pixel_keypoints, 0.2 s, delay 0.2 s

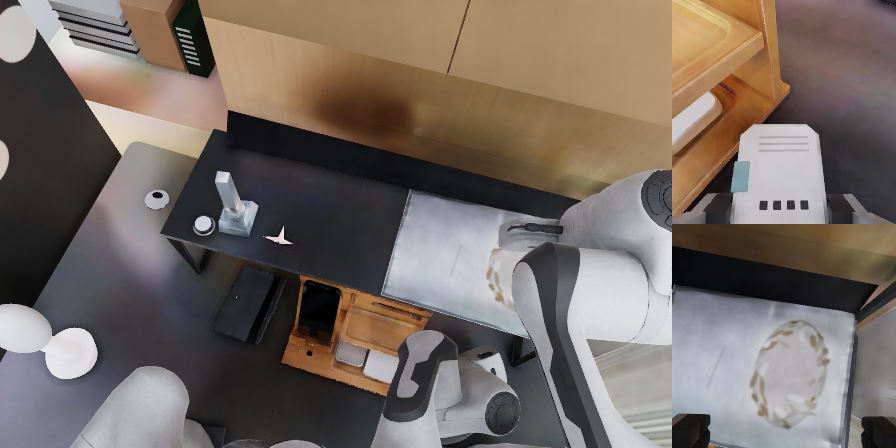R 334 37 763, 1 21 98, 100 9 -3, 78. L 220 298 1080, -17 -1 99, 94 -29 16, 43. Camera 1133, 1 -43 -90

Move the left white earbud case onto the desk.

R757514500684532500752541500 L625728514615696512591710512
